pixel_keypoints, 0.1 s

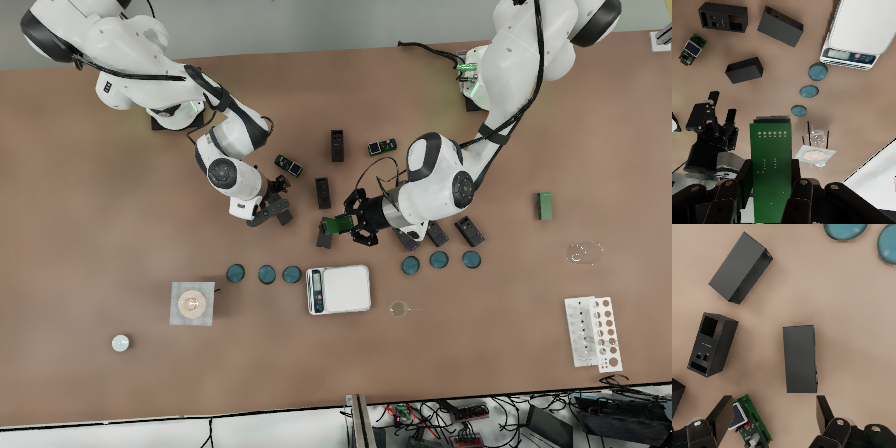R -185 -83 1392, 19 8 98, -86 49 13, 74. L 17 0 1145, -65 20 74, 25 97 -4, 34. Camera 1525, 0 -11 -99

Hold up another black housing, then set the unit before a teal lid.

R428450518449450521425471514 L538482502507506504505494504
